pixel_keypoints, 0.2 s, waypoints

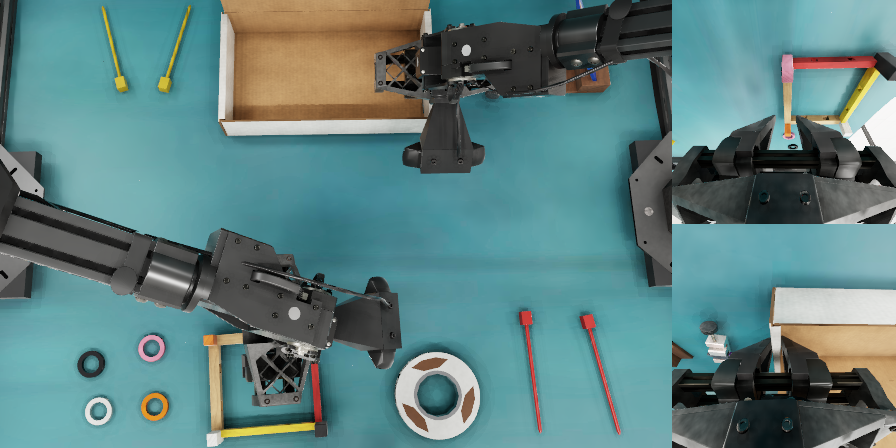R 120 -192 798, 0 -13 99, -100 2 0, 8. L -90 125 700, -32 21 92, 6 98 -20, 29. Camera 766, 0 -21 -98

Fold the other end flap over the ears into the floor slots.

R605261500596277500581278499 L449654499425701498423630499
